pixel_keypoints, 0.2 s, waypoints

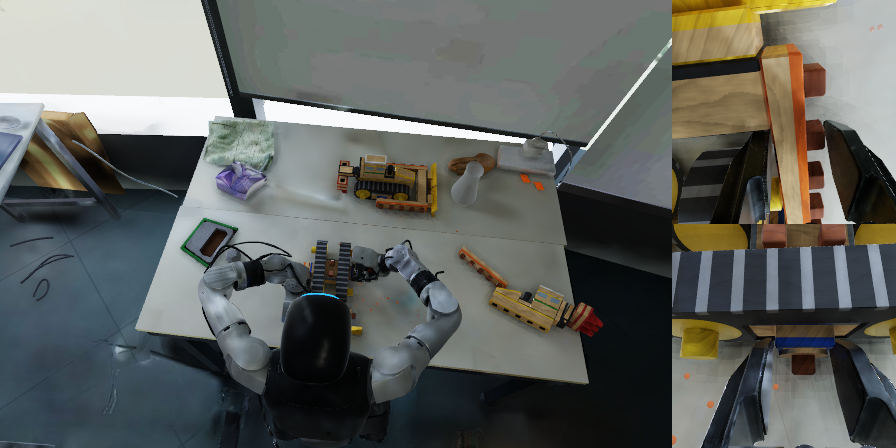R 50 138 1163, -70 29 65, 11 -86 50, 31. L -96 214 1133, 1 52 85, -98 -15 10, 28. Camera 1107, 0 -51 -86

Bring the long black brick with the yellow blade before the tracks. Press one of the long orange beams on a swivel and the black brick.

R543557493507578492506567478 L469594488473620487480622487
